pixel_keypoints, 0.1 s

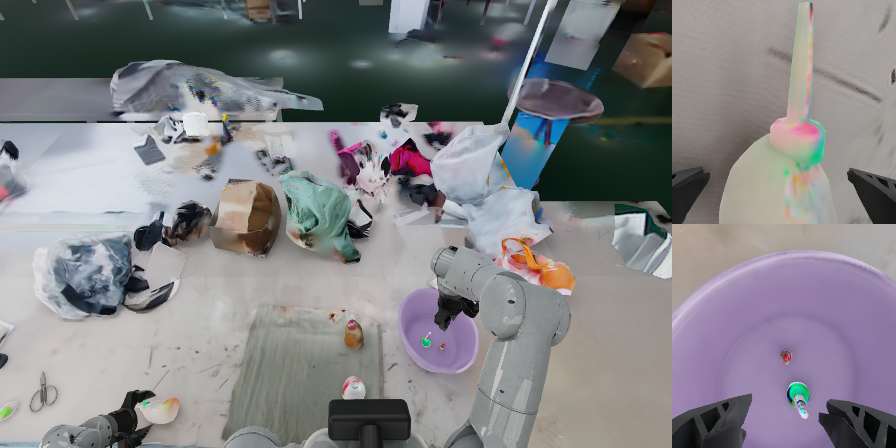R 342 299 1062, 16 76 63, -70 54 -48, 44. L -547 556 1028, 20 21 96, 3 -98 20, 78. Camera 1174, 0 -67 -74

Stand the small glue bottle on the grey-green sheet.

R613608500617634502604658498 L286800503320750503316808502
